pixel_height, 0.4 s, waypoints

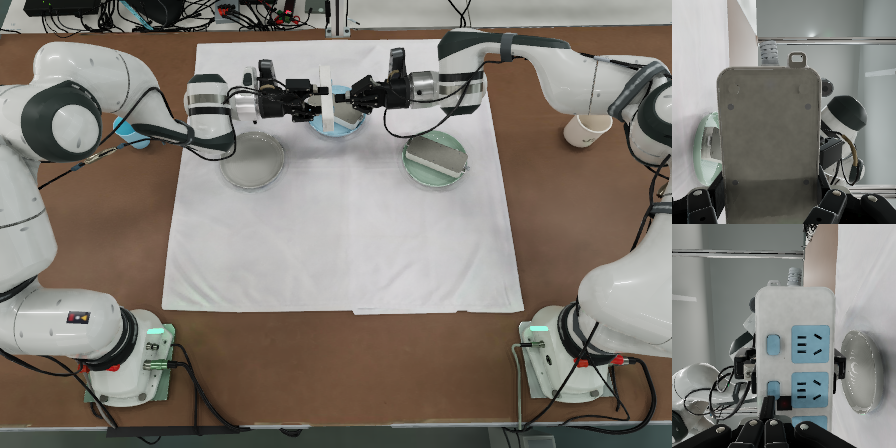R 0 825 654, -100 4 -6, 4 100 2, 0. L -32 849 666, 100 -1 3, -1 -100 1, 71. Camera 1033, -1 93 36, 100 1 0

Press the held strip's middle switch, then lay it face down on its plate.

R336095204498504504501 L328100185500500500460
